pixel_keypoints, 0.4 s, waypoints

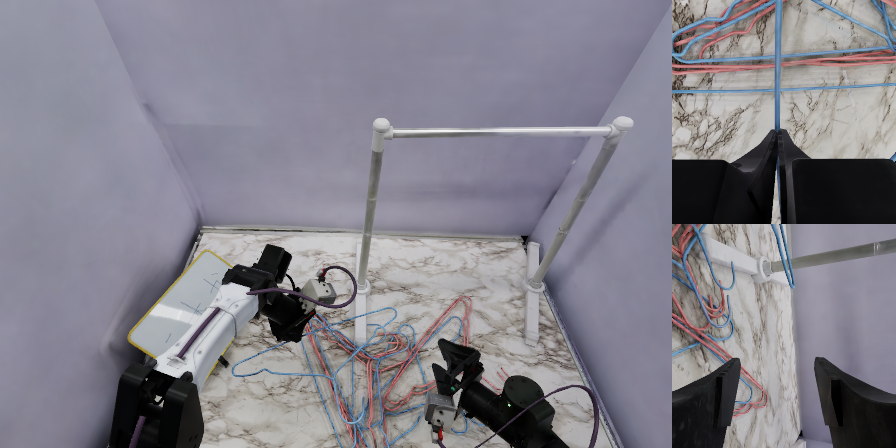R 217 282 727, -66 -33 67, 8 -92 -37, 63. L -86 258 800, 53 54 66, 36 56 -75, 3. Camera 896, 1 -69 -72

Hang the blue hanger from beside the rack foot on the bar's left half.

R652741521589718495592687475 L431629512465675491467666485
